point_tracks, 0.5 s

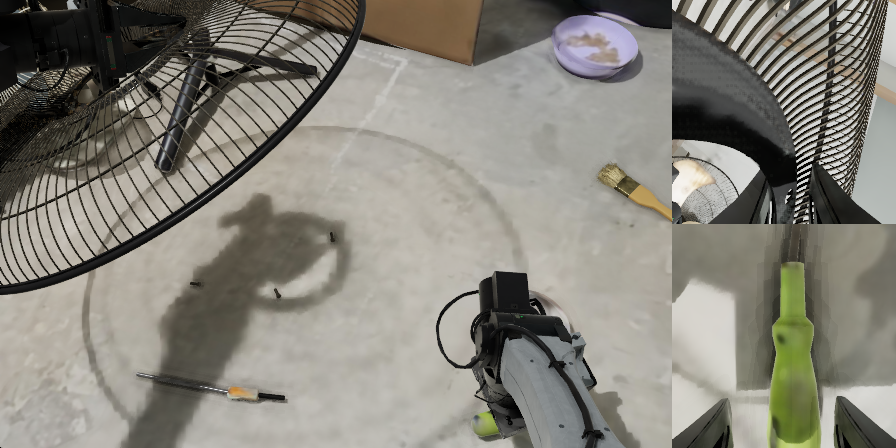R 237 243 847, 26 50 82, 28 78 -56, 51. L -178 -211 689, 87 -21 44, 0 -90 -44, 20. Camera 879, 0 -57 -82
0: (509.7, 377.9, 0.748)
1: (501.1, 380.6, 0.867)
2: (524.2, 430.4, 0.827)
10: (56.1, 40.5, 0.637)
11: (171.2, 11.7, 0.680)
12: (175.4, 49.5, 0.698)

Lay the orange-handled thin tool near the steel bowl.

0: (474.9, 367.4, 0.696)
1: (455.6, 367.6, 0.818)
2: (497.7, 409.5, 0.785)
10: (56.1, 40.5, 0.637)
11: (172.3, 21.3, 0.685)
12: (174.3, 40.2, 0.694)
